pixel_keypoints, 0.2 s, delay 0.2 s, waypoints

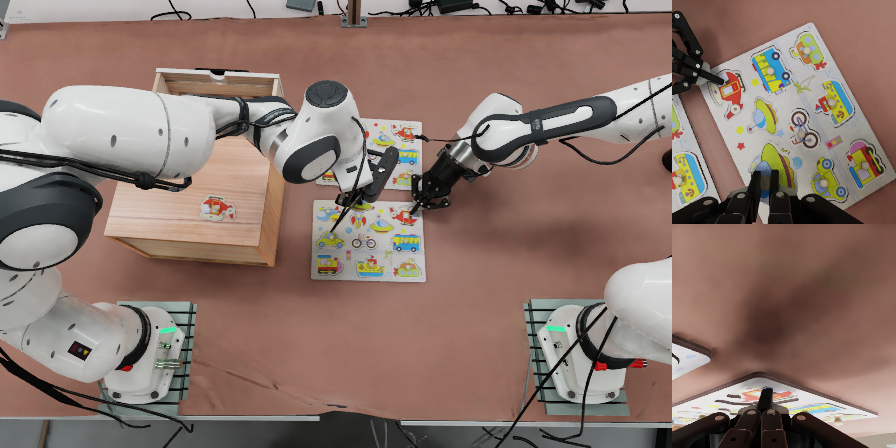R 211 -36 1087, -53 72 45, 70 67 -24, 0. L 54 -61 962, 20 44 88, -47 83 -30, 12. Camera 1041, -2 -31 -95

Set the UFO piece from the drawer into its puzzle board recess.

R602432517571477517576485517 L539456564544493562546483557
